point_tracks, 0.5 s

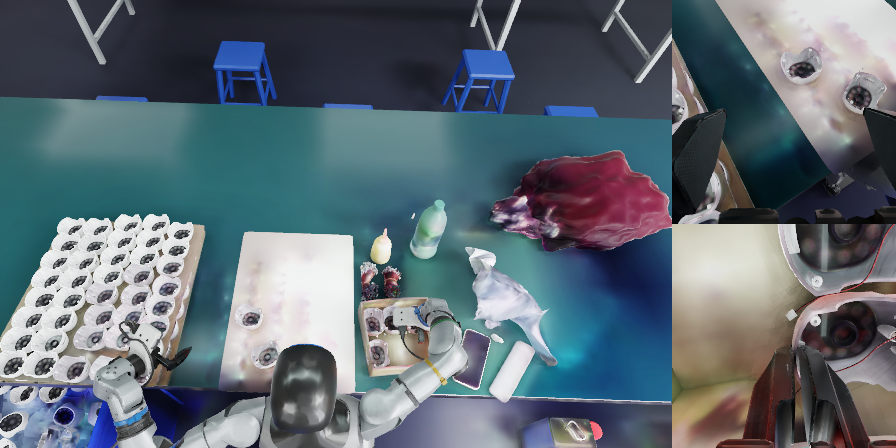R 239 311 1177, -10 54 83, 8 -83 55, 4. L -382 276 954, 42 -24 87, 85 43 -30, 82. Camera 1180, 2 -57 -82
0: (430.0, 316.2, 1.077)
1: (417.8, 334.5, 1.171)
2: (417.5, 326.6, 1.184)
10: (130.7, 368.2, 0.849)
11: (190.8, 351.6, 0.939)
12: (159.2, 329.6, 0.969)

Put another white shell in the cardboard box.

0: (429.9, 315.9, 1.078)
1: (417.7, 336.6, 1.168)
2: (417.3, 323.7, 1.189)
